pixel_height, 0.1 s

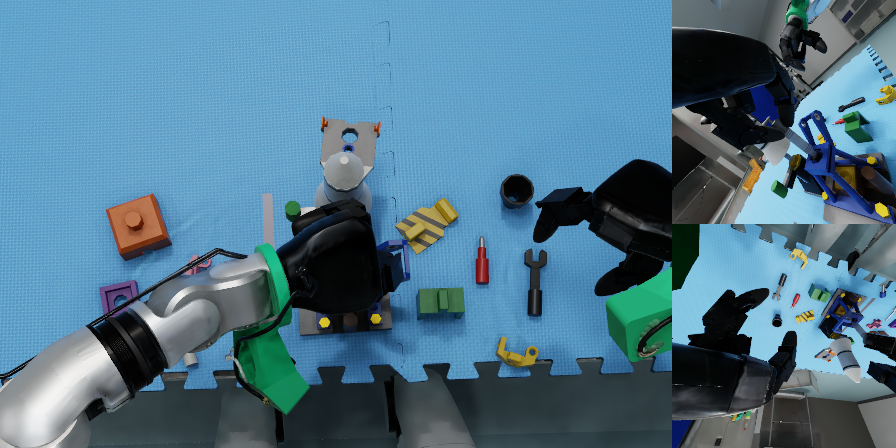R 221 850 223, -33 93 -18, -77 -16 61, 61, tips -5 47 136, -8 117 134, -43 38 56. L 11 878 237, 10 78 62, -99 2 13, 9, tips 11 -80 129, 11 -91 130, -37 -38 67. Camera 1040, 0 96 29, 100 0 0

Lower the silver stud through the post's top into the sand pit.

R572259190500500500499t500499500i500501500 L349252159500500500491i500500500
